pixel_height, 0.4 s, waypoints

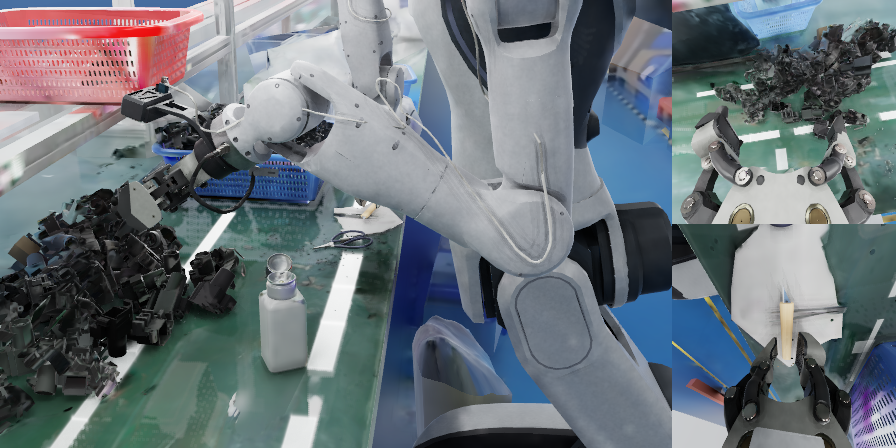R 71 551 1440, -3 100 -9, -95 0 31, 26. L -248 348 921, -79 58 22, 29 3 96, 121. Camera 574, 0 38 92, 100 0 0

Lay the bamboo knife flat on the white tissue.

R370199033500500500502
